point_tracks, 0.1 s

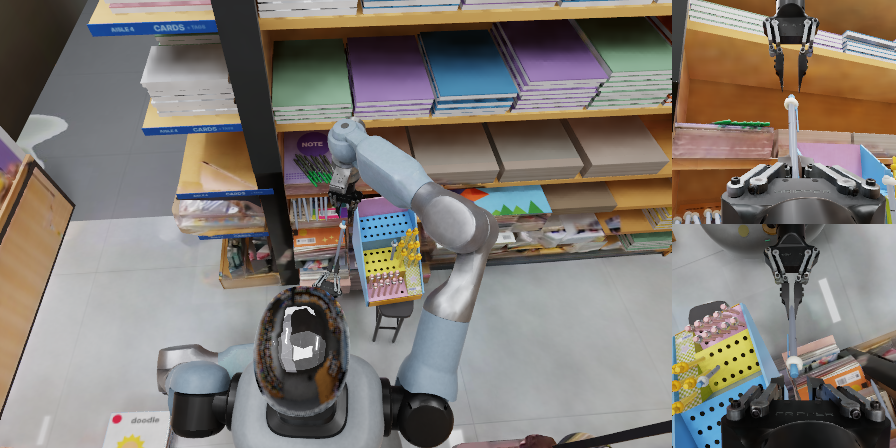R 24 -21 1190, -2 58 81, -96 -24 15, 25. L 2 101 1242, 27 -92 27, 96 24 -15, 9. Camera 1286, 0 -55 -83
0: (345.7, 190.3, 1.092)
1: (351.5, 218.6, 1.186)
2: (336.9, 215.0, 1.193)
10: (325.8, 295.2, 1.209)
11: (341.3, 258.3, 1.240)
12: (332.2, 255.9, 1.244)

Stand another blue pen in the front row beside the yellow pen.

0: (345.6, 191.0, 1.093)
1: (351.6, 219.3, 1.187)
2: (336.9, 215.7, 1.194)
10: (326.0, 296.4, 1.210)
11: (340.1, 259.2, 1.242)
12: (333.8, 257.5, 1.245)
